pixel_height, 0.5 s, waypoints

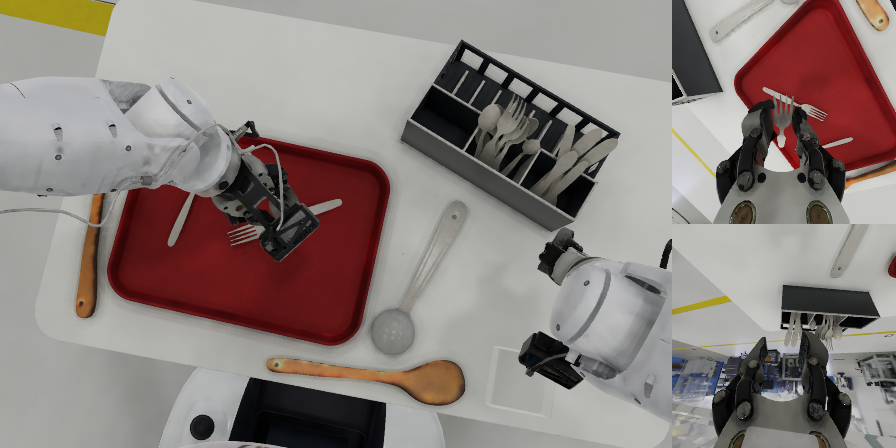R 293 767 86, 20 92 32, -88 3 47, 44. L -78 852 161, 44 88 -18, -72 22 -66, 23. Camera 998, 0 99 17, 100 0 0

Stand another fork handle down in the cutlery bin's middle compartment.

R576260231500500500501 L377166206475448463477
